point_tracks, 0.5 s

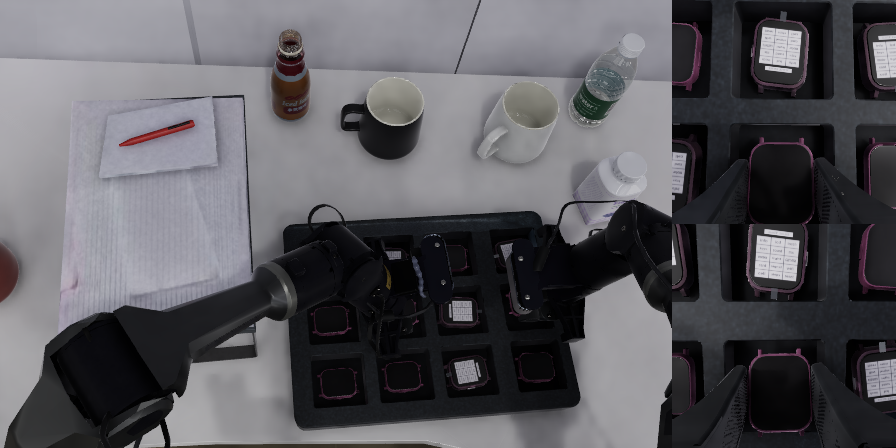R 246 98 932, -34 39 86, -8 -92 39, 38. L 81 112 924, 34 34 88, 11 91 -40, 38. Camera 933, 6 -41 -91
0: (585.5, 268.5, 0.830)
1: (530.6, 321.6, 0.921)
2: (522.3, 278.5, 0.943)
10: (371.2, 286.7, 0.819)
11: (402.5, 333.5, 0.912)
12: (395.8, 290.1, 0.935)

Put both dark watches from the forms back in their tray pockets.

0: (581.5, 274.2, 0.845)
1: (526.7, 322.9, 0.937)
2: (520.5, 288.4, 0.956)
10: (370.3, 289.6, 0.828)
11: (401.7, 331.3, 0.924)
12: (396.1, 295.7, 0.943)
